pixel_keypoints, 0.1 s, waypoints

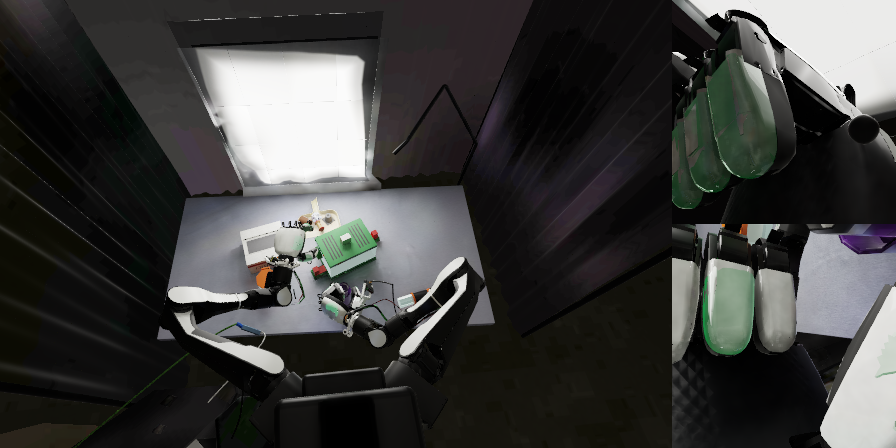R 26 220 1214, 11 4 99, 98 15 -12, 52, tips 47 110 72, 48 33 75, 23 73 8, 36 71 -7, 49 71 -22. L -82 52 1208, 76 -14 63, -15 -99 -5, 55, tips 25 -113 78, 26 -32 82, 18 -73 13, 35 -70 1, 50 -70 -13. Camera 1280, -2 -51 -86

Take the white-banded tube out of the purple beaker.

R504604500502594499512597502t500497500i500503499l500500500 L445533499474505499477541499t500501500i500499500m500500500
